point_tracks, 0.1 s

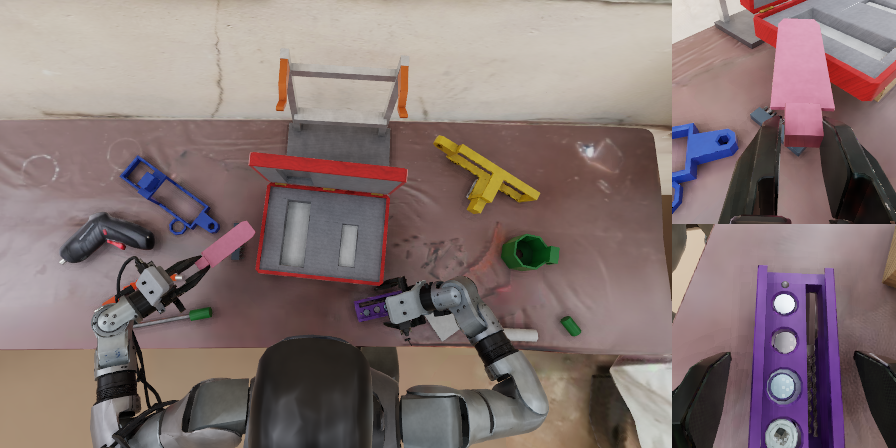R 101 171 816, -70 27 66, -24 -96 14, 67. L -258 79 742, 72 -52 47, 63 77 -11, 20. Camera 860, 2 -17 -98
0: (433.2, 297.1, 0.736)
1: (389.1, 326.1, 0.809)
2: (378.6, 285.0, 0.822)
10: (141.5, 303.6, 0.686)
11: (207.4, 273.2, 0.739)
12: (195.1, 257.0, 0.744)

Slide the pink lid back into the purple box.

0: (433.2, 297.1, 0.736)
1: (388.9, 325.3, 0.810)
2: (378.7, 285.8, 0.821)
10: (141.5, 303.7, 0.686)
11: (204.3, 269.3, 0.741)
12: (198.2, 261.1, 0.743)
